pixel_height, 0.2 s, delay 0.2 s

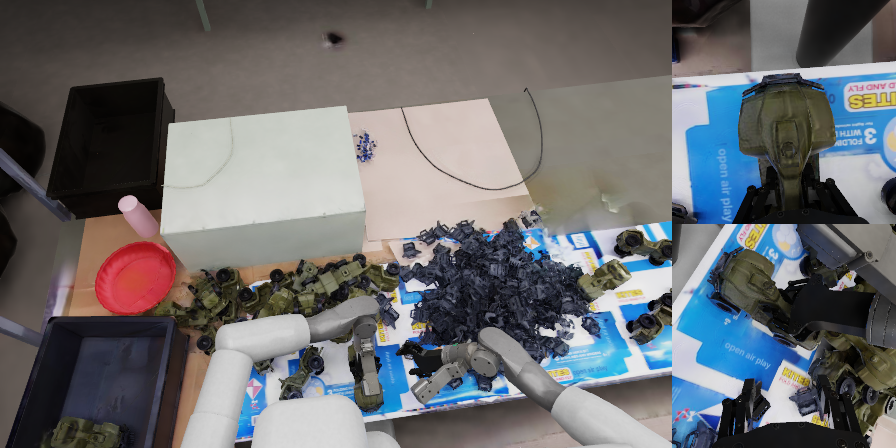R 174 1178 242, -61 79 10, -55 -51 66, 58. L 69 1285 224, 5 92 -39, -99 0 -14, 25. Camera 1352, -1 87 49, 100 1 0

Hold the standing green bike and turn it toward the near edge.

R417357154460554483501 L366379051499500499519
